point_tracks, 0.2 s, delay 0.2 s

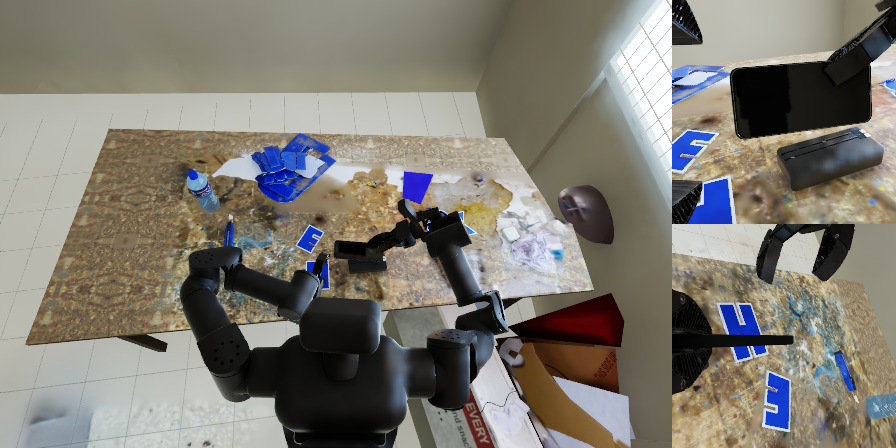R 124 79 1278, -84 35 42, 8 -68 73, 12. L -36 137 1243, 30 -51 81, -15 81 57, 105. Camera 1311, -1 -47 -88
0: (402.4, 235.0, 1.228)
1: (371.2, 249.8, 1.266)
2: (371.2, 243.3, 1.289)
10: (313.0, 286.7, 1.146)
11: (322.9, 277.3, 1.278)
12: (327.9, 249.9, 1.208)

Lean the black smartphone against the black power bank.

0: (412.4, 251.3, 1.231)
1: (382.6, 267.3, 1.275)
2: (381.7, 262.5, 1.288)
10: (309.3, 297.2, 1.135)
11: (319.6, 287.7, 1.268)
12: (324.8, 260.0, 1.200)
